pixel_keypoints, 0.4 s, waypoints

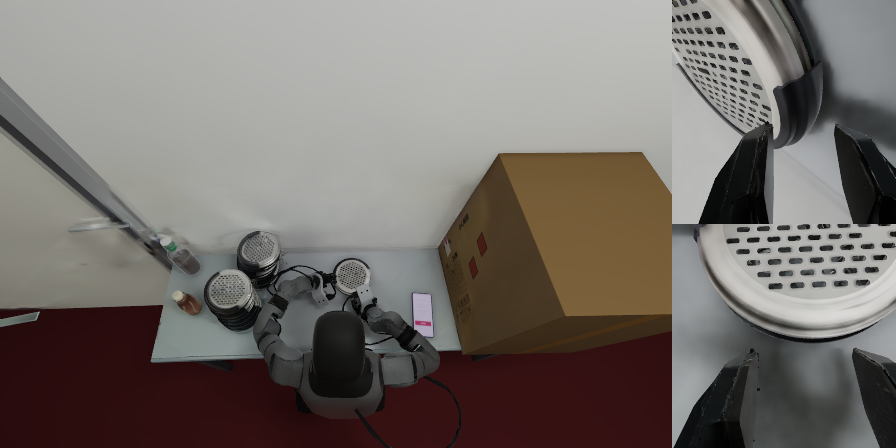R 89 275 1189, -26 -20 94, 93 -32 19, 50. L -20 206 1220, 55 0 83, -78 36 51, 32. Camera 1197, 1 -50 -87

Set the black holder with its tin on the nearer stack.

R536632500516614501531606499 L479590507491586509503578505
